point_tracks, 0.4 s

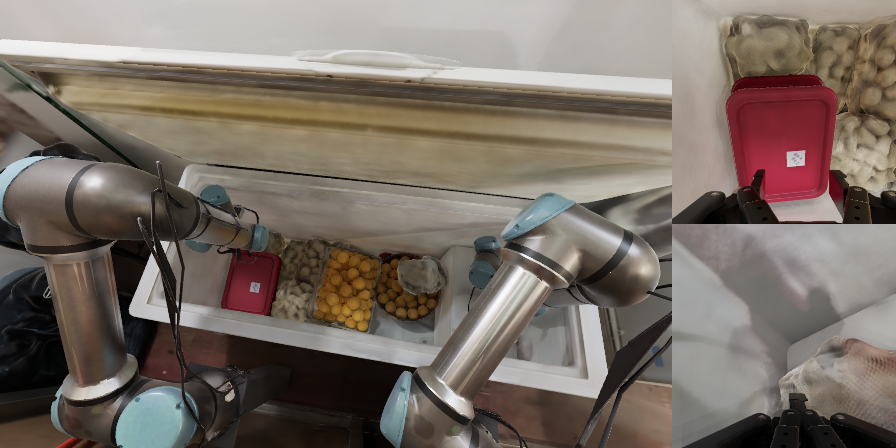R 595 343 1042, 36 91 22, -73 13 67, 0. L -351 105 1125, 2 62 79, 98 13 -13, 60. Camera 1456, -7 -37 -92
0: (500.2, 293.4, 1.016)
1: (511.6, 323.5, 1.035)
2: (505.1, 322.9, 1.049)
10: (232.5, 233.1, 1.031)
11: (252.1, 253.7, 1.120)
12: (231.9, 250.6, 1.130)

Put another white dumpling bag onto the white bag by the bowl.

0: (501.0, 294.9, 1.022)
1: (512.3, 325.1, 1.040)
2: (505.8, 324.5, 1.054)
10: (232.5, 233.1, 1.030)
11: (252.1, 253.7, 1.120)
12: (231.9, 250.7, 1.130)
